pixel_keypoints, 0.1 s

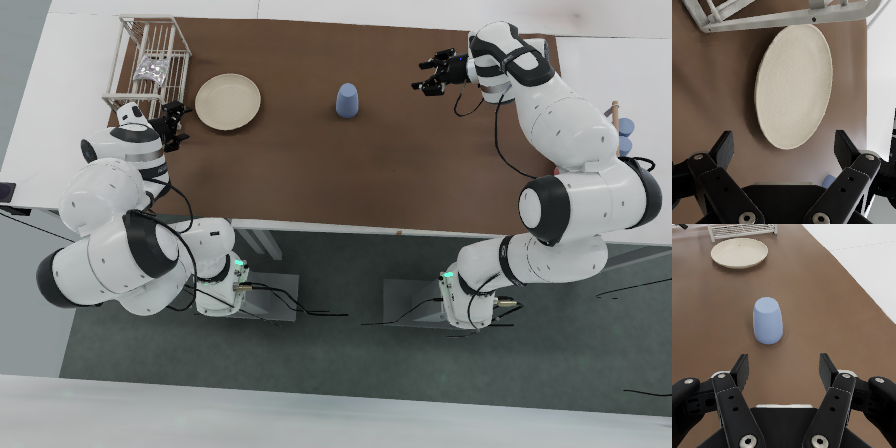R 240 -433 1125, -74 -11 67, 36 -90 24, 70. L -456 -315 1190, 38 -43 82, 32 -77 -55, 87. Camera 1168, 0 -30 -95

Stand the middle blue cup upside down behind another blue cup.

R637282483592311484602270486 L325362500356323498352374502
